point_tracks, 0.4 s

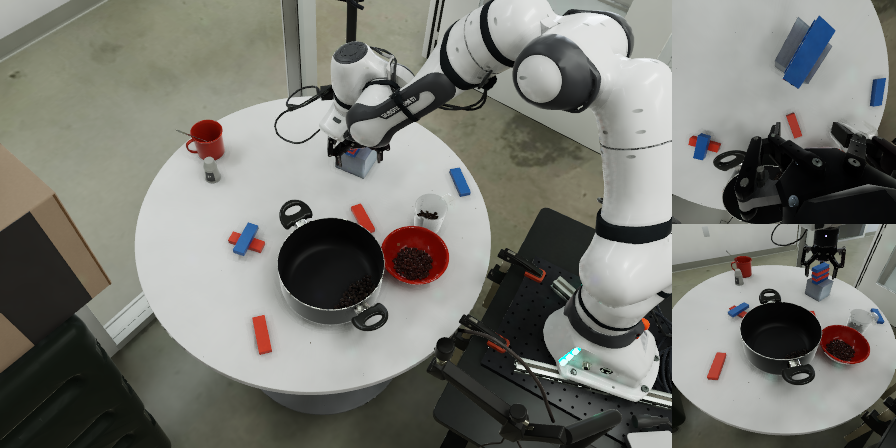R 57 -151 1427, 8 54 84, 99 -10 -3, 88. Camera 1243, 1 -57 -82
0: (357.1, 128.5, 1.327)
1: (337.5, 164.2, 1.428)
2: (381.6, 159.7, 1.425)

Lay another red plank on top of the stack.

0: (366.8, 152.9, 1.325)
1: (344.0, 192.4, 1.411)
2: (384.5, 179.2, 1.435)
